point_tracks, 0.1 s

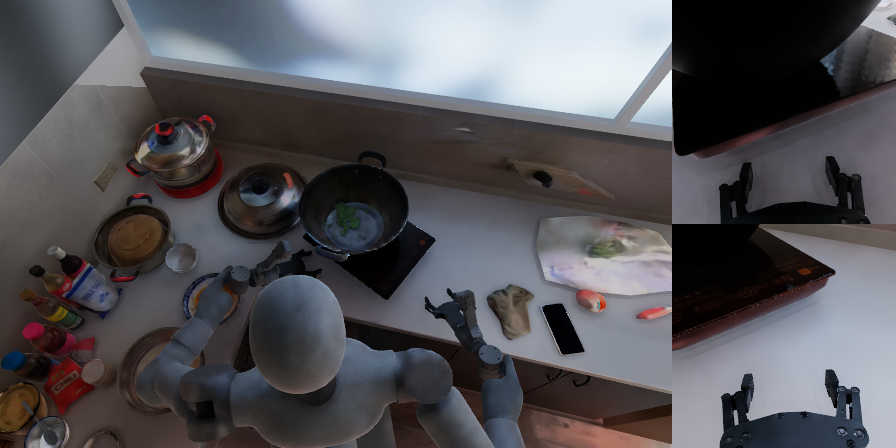R 324 231 1252, -31 -54 78, 94 -31 16, 70. L -79 131 1353, 86 -18 48, 45 73 -52, 70. Camera 1235, -3 -53 -85
0: (460.3, 325.5, 1.158)
1: (426.0, 302.4, 1.245)
2: (451.8, 292.6, 1.259)
10: (280.1, 271.0, 1.295)
11: (318.4, 273.1, 1.330)
12: (307.3, 252.4, 1.377)

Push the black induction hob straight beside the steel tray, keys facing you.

0: (460.3, 325.5, 1.158)
1: (426.1, 302.3, 1.245)
2: (451.8, 292.6, 1.259)
10: (281.1, 269.3, 1.293)
11: (319.5, 271.5, 1.328)
12: (308.3, 250.8, 1.375)
